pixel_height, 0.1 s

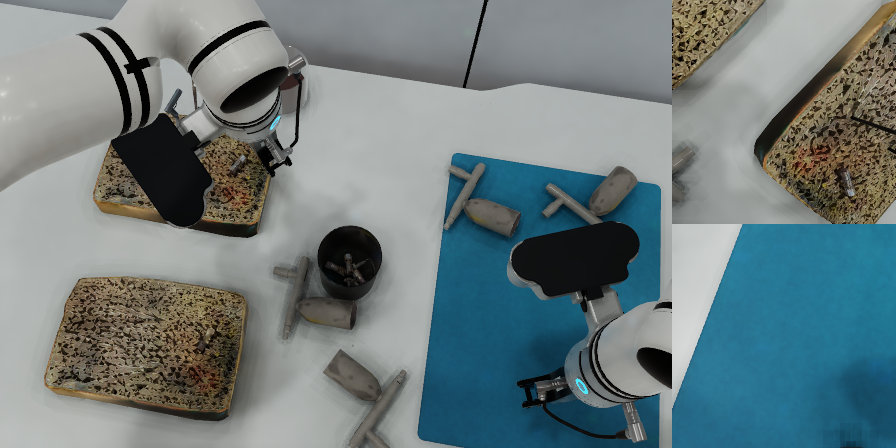R 208 755 176, -2 99 10, 99 0 17, 2. L -78 682 416, -4 94 35, -56 -31 77, 17. Camera 775, 0 90 43, 100 0 0

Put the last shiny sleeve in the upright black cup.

R551395020500500500498 L253137088502471493501
